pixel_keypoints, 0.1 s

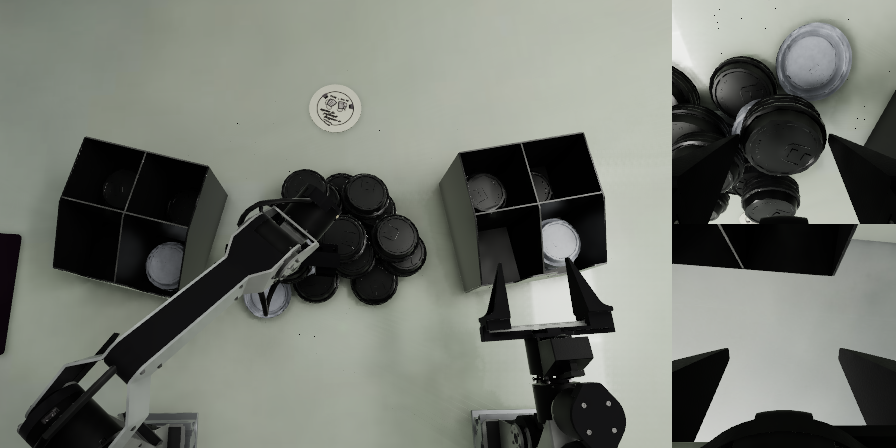R 269 61 654, -7 -96 27, -99 9 5, 88. L -79 55 787, -3 9 100, -100 -9 -2, 88. Camera 856, 1 -23 -97

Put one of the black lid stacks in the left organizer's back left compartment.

L445546498424546498479553498
